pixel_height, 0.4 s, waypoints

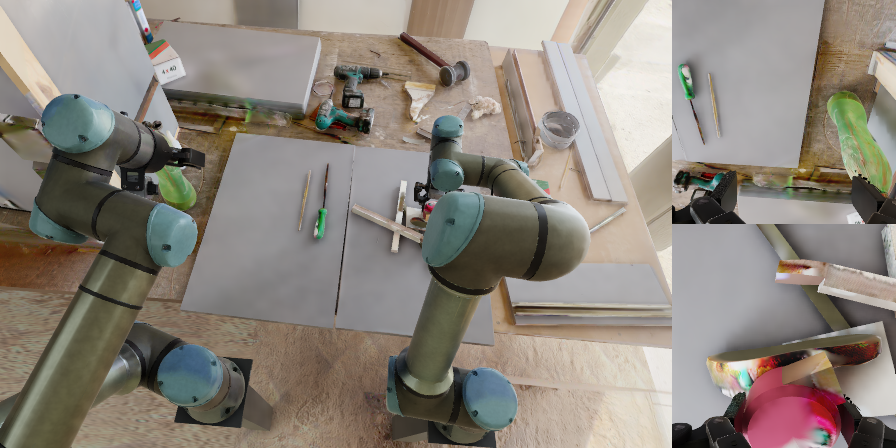R 331 1018 652, 11 98 -18, -94 16 29, 71. L -312 647 525, 5 86 50, -100 2 6, 88. Camera 1151, 2 86 51, 100 -2 0

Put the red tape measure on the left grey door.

R437203185501500500460
